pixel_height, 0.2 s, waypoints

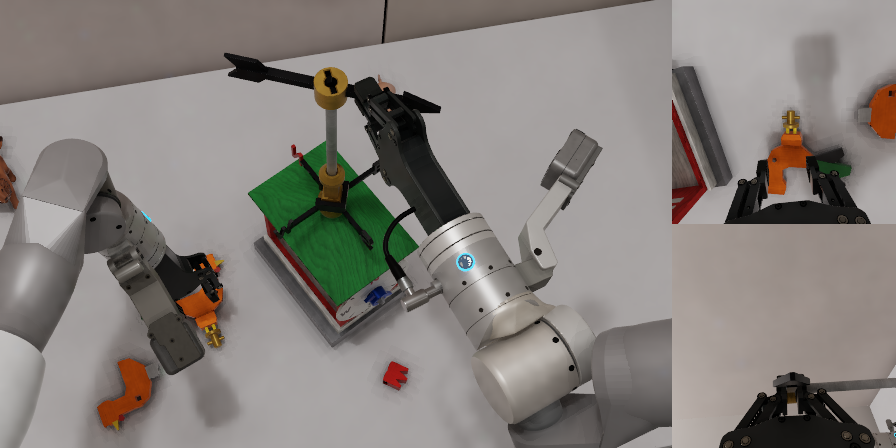R 25 631 384, -47 1 88, 0 100 -1, 8. L -164 989 322, 26 96 -7, -87 20 -44, 37. Camera 1065, 0 92 39, 100 0 0

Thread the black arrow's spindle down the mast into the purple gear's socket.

R367101421500500500492 L194302076500500500501
